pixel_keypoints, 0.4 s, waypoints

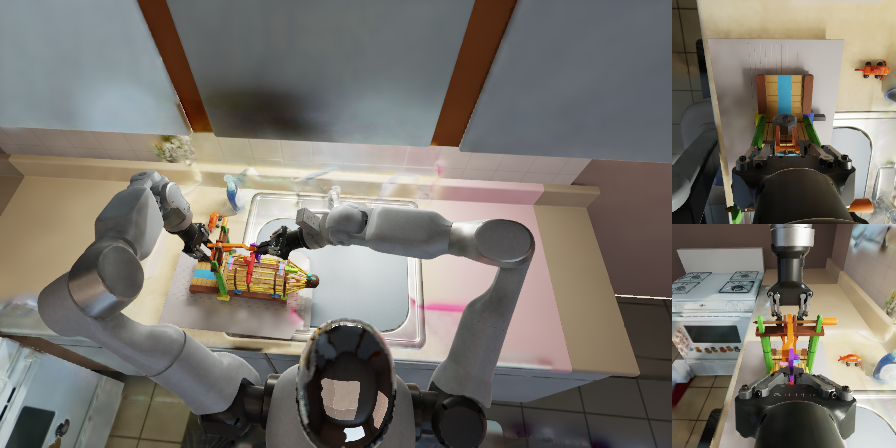R -221 73 1076, -84 24 49, 7 -84 53, 6. L -361 91 1127, 18 53 83, 8 -85 52, 34. Camera 1228, 1 -52 -85

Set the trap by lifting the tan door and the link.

R447513465413534474414525470 L355512488376540481375549497
